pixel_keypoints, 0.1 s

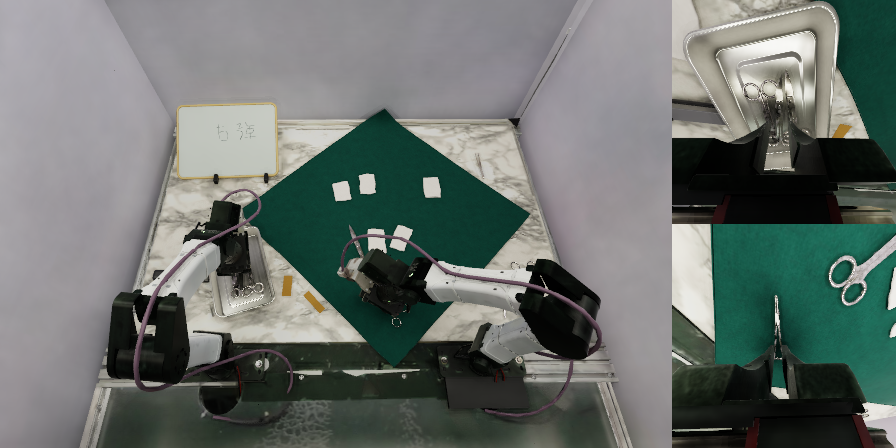R 124 207 954, -28 33 90, 45 -78 43, 14. L -253 117 984, -5 17 98, 99 -11 7, 30. Camera 950, 0 -49 -87

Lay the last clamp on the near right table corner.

R571606471547623476550612470 L390557472413561475390565475
